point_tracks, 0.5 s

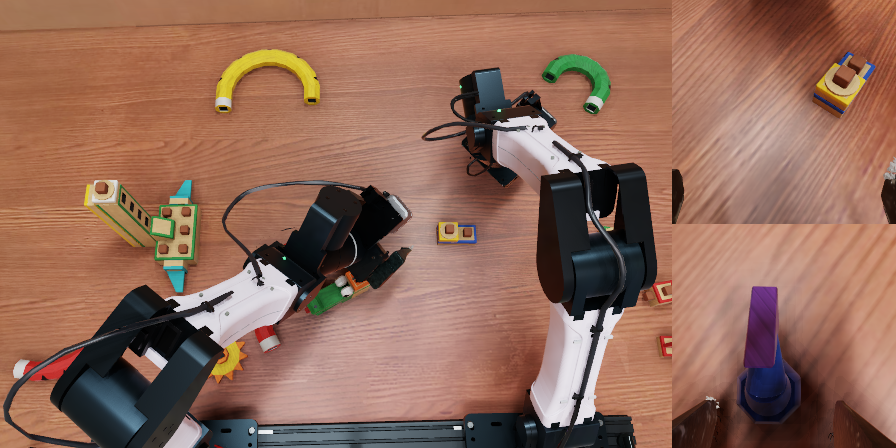R 289 -116 979, 39 1 92, 63 73 -28, 55. L 76 9 871, 64 -21 74, 58 76 -29, 91. Camera 908, -1 -34 -94
0: (494.2, 147.3, 0.869)
1: (488.6, 141.7, 0.989)
2: (519.3, 171.8, 0.969)
10: (335.1, 248.9, 0.783)
11: (408.0, 258.4, 0.855)
12: (364.0, 202.9, 0.888)

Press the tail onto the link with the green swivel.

0: (496.6, 143.8, 0.879)
1: (491.3, 137.8, 0.999)
2: (521.3, 167.2, 0.979)
10: (337.8, 246.7, 0.780)
11: (411.9, 257.3, 0.850)
12: (368.4, 201.0, 0.884)
